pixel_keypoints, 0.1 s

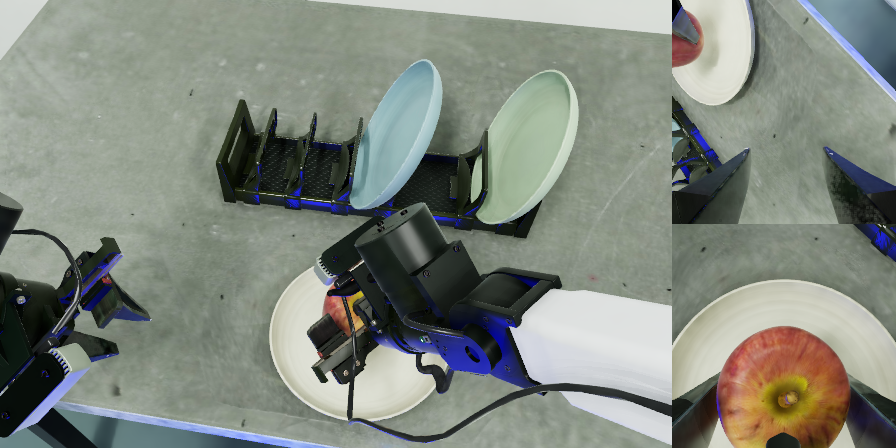R 20 94 612, -37 12 92, 76 -52 38, 68. L -193 96 532, 47 26 84, -70 69 19, 44. Camera 614, 0 -60 -80

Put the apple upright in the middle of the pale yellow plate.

R582644496505658508539618484 L162633500265694501313620499
